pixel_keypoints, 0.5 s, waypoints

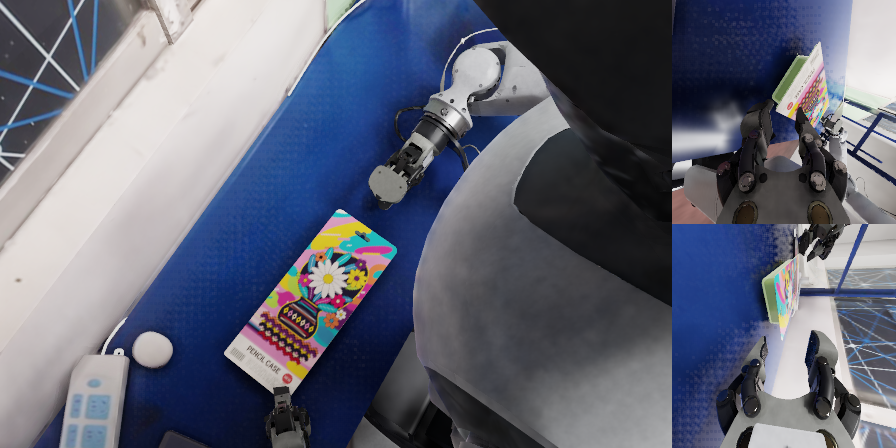R 74 -39 940, -61 79 -7, -15 -20 -97, 55. L -74 254 842, -18 -41 89, -18 -88 -44, 28. Camera 938, 0 -33 -95

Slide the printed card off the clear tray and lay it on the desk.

R588385505546481502544467506 L458860500445749501452783499
